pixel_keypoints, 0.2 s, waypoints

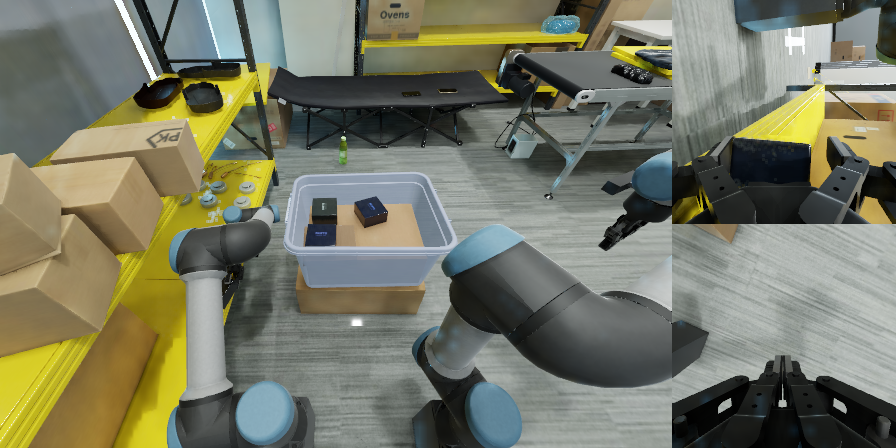R 684 47 684, 2 69 72, 91 -31 27, 1. L -424 246 1111, 0 90 -44, -6 -44 -90, 76. Camera 1240, -2 -69 -72

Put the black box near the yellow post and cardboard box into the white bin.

R809476500769529501772527498 L400544488392583505397589472
